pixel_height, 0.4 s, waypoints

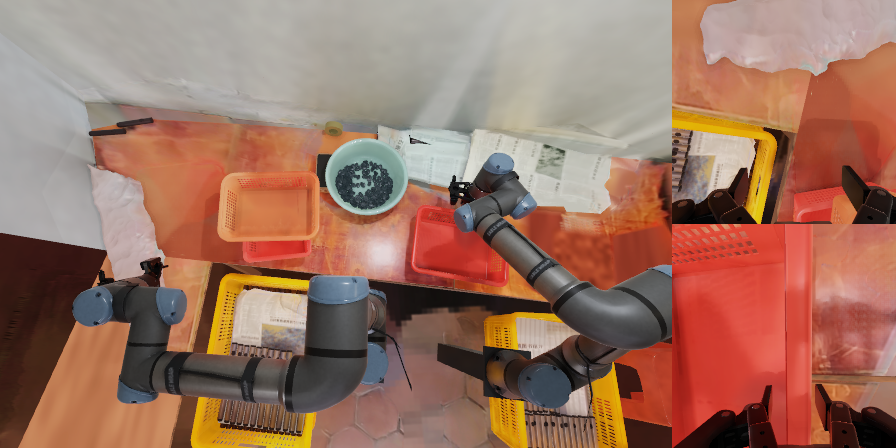R 462 1175 344, -5 96 -27, 17 27 95, 44. L -491 972 96, -3 97 26, -13 -26 96, 88. Camera 1231, 0 96 27, 100 0 0

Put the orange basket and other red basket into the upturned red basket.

R465214095500500500513 L167282259500500500500
